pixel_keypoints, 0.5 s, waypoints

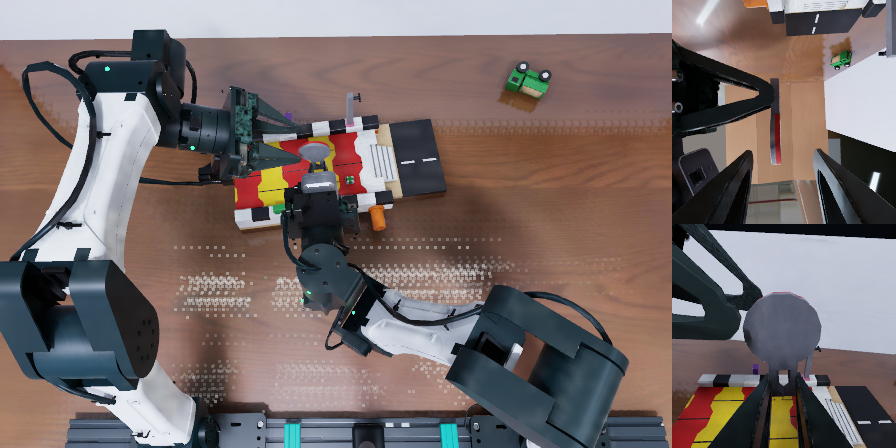R -24 -76 668, -6 -94 34, 99 -9 -8, 17. L -59 -107 626, 91 8 40, -6 -94 33, 45. Camera 794, -2 -35 -93

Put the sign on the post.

R487541500472422500494419501 L381363506471354506473421502
